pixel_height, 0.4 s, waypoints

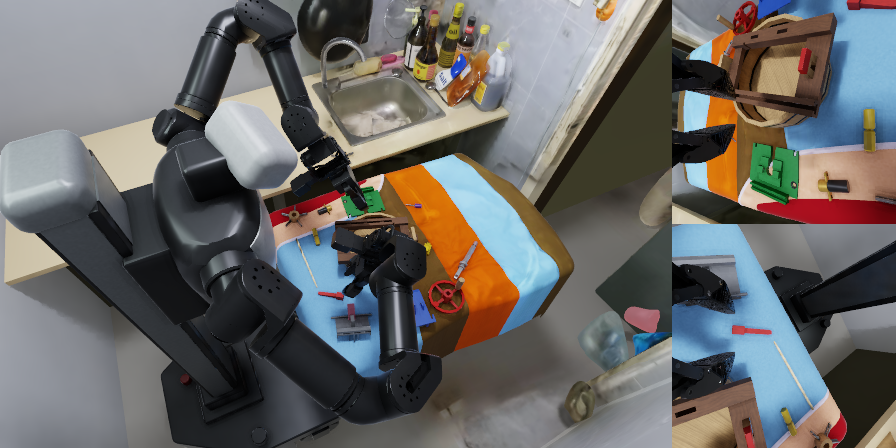R 23 1046 529, -43 90 7, 14 -1 99, 51. L 80 984 763, 48 88 1, -22 11 97, 32. Camera 1146, 0 82 57, 100 0 0

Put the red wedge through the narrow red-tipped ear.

R339296027496507479487 L364203162
